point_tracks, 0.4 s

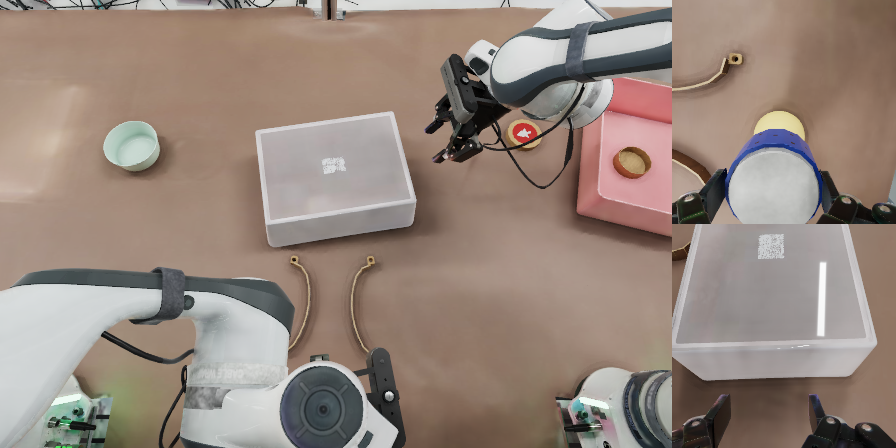R 200 -162 866, -49 40 78, -17 -92 37, 64. L -17 291 675, 0 37 93, 14 92 -37, 73. Camera 867, 0 -37 -93
0: (478.1, 108.5, 0.773)
1: (439.4, 162.2, 0.851)
2: (429.0, 127.3, 0.881)
10: (323.1, 409.4, 0.564)
11: (329.4, 439.3, 0.658)
12: (321.9, 376.1, 0.692)

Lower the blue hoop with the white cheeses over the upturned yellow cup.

0: (478.2, 108.5, 0.773)
1: (439.4, 162.3, 0.850)
2: (429.0, 127.2, 0.881)
10: (326.4, 409.1, 0.564)
11: (332.1, 439.0, 0.659)
12: (324.4, 376.4, 0.693)
